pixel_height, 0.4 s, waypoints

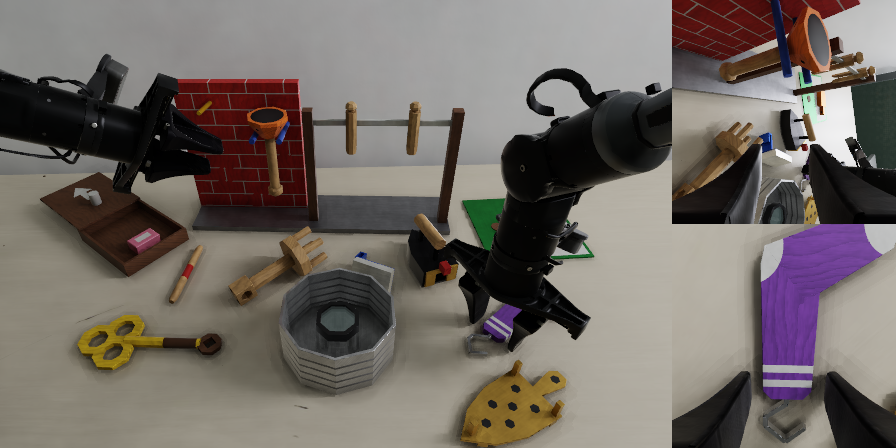R 183 435 349, 0 100 0, 66 0 -76, 46. L -160 265 469, 77 50 39, 58 -81 -11, 30. Camera 452, -1 62 78, 100 2 0

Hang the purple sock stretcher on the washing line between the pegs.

R497327014500501500501 L205154187500500500501
